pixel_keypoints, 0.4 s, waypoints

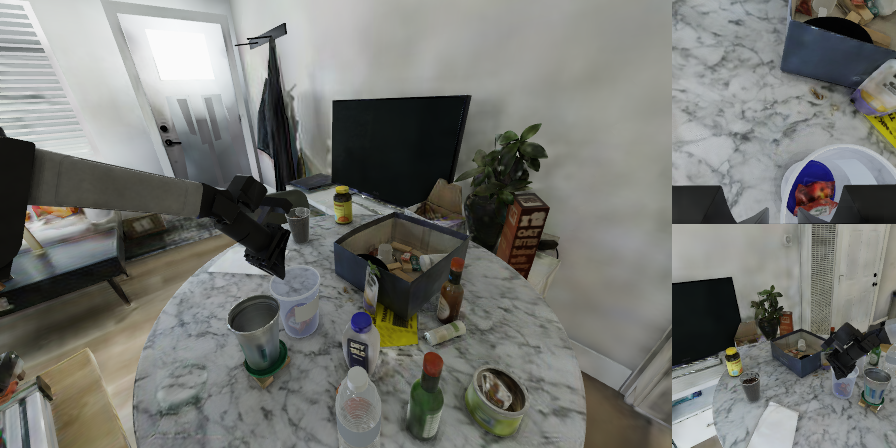R -141 122 607, 47 52 72, 79 11 -60, 24. Camera 511, -5 -89 -45

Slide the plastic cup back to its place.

R405542501437572497447577504
